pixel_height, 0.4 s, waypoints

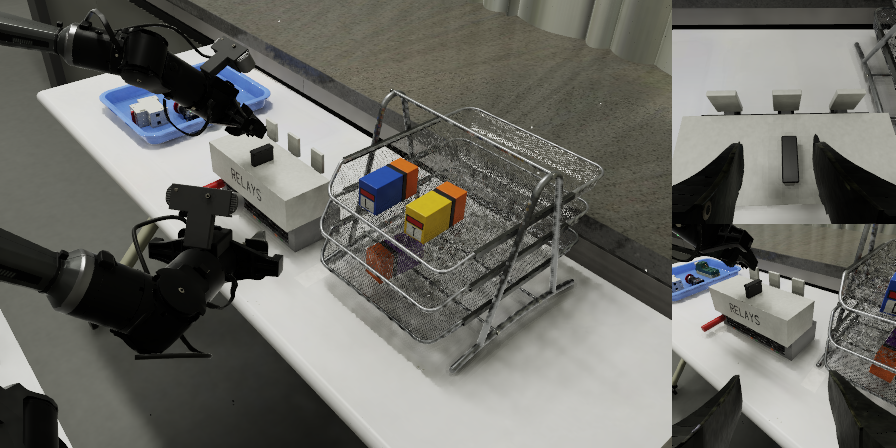R -121 512 647, 20 31 93, 98 -1 -21, 53. L -134 519 943, 57 69 45, 63 -1 -78, 47. Camera 704, 0 61 79, 100 -1 0

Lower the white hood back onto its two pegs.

R237235191500500500501 L202105231501500503501
